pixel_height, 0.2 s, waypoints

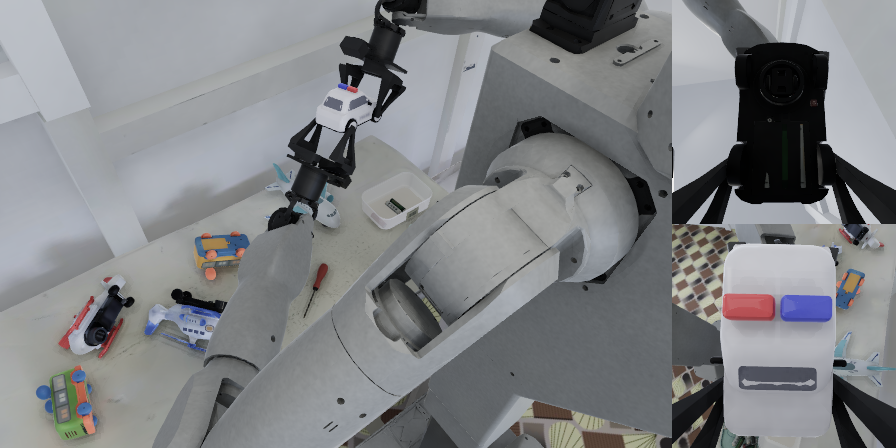R 50 569 791, -33 76 -56, -77 13 63, 76. L -3 568 727, 41 -66 62, -76 13 64, 76. Camera 945, 0 76 65, 100 0 0

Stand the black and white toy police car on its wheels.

R362103380509498502487 L337128369508500501486
